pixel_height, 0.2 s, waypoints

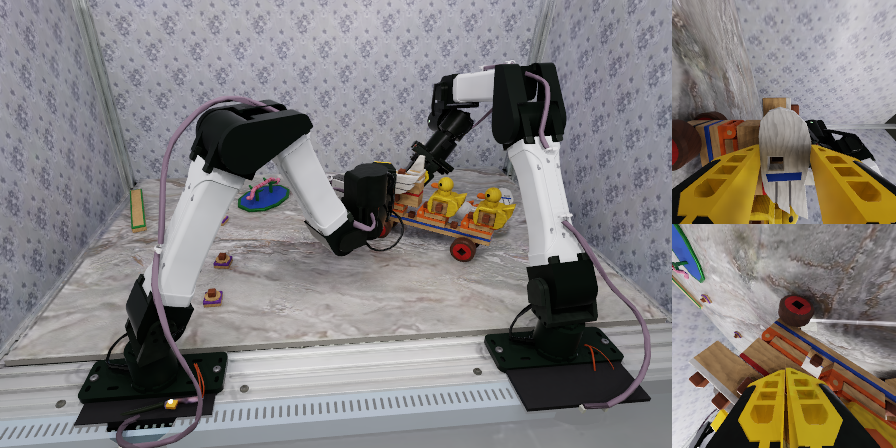R 165 392 854, -60 76 -25, 80 54 -26, 0. L 98 363 808, 23 -1 97, 0 -100 -1, 47. Camera 510, 0 50 87, 100 0 0

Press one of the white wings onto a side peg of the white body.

R409183123503500501500 L383182146500501500454
